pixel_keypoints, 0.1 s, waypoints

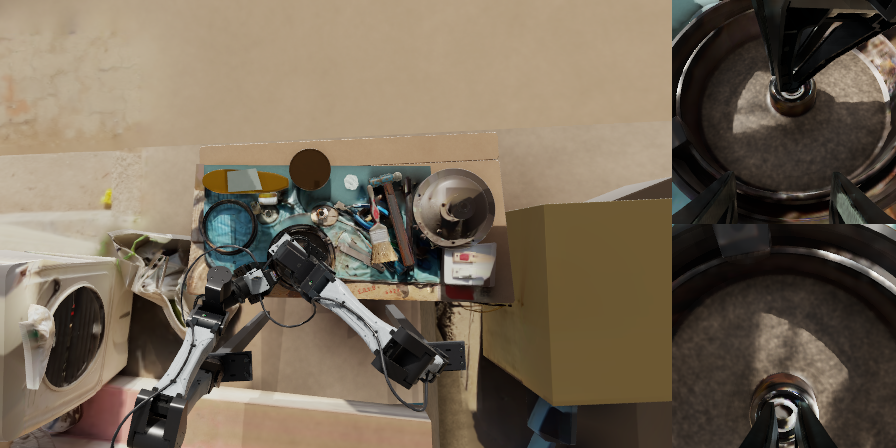R -96 91 1202, -25 -16 96, 63 -78 3, 11. L -170 126 1190, 70 -38 60, 48 88 -1, 46. Camera 1259, 0 -5 -100

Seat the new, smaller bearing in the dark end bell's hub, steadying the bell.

R473567511463556511469546510 L401603505442587507432559509
